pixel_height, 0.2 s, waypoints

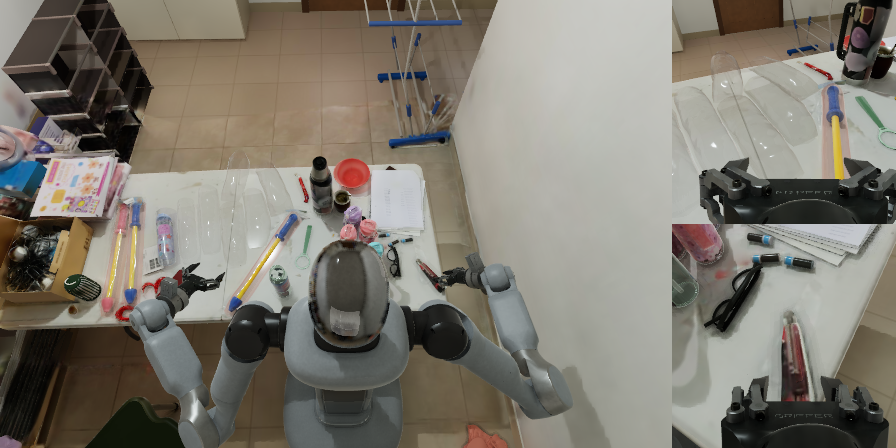R 390 1357 506, -39 85 35, 84 17 51, 57. L -457 1213 488, 29 58 76, 93 0 -36, 102. Camera 1410, -1 88 48, 100 1 0

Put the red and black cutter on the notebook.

R438276050501501501499
